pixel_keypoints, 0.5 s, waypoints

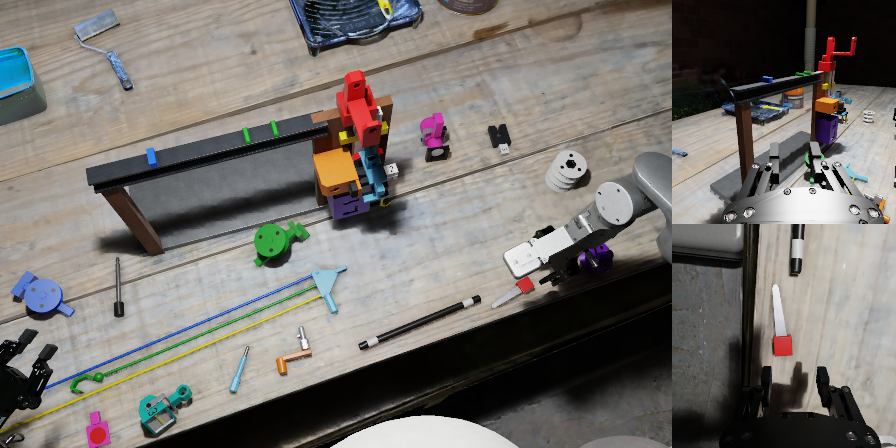R 341 68 1040, -21 42 88, -43 -85 31, 41. L -377 155 783, 55 -82 16, 83 52 -22, 27. Camera 1067, 0 -39 -92

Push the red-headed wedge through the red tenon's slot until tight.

R741526507715591507695548506 L144808500214699501189669499
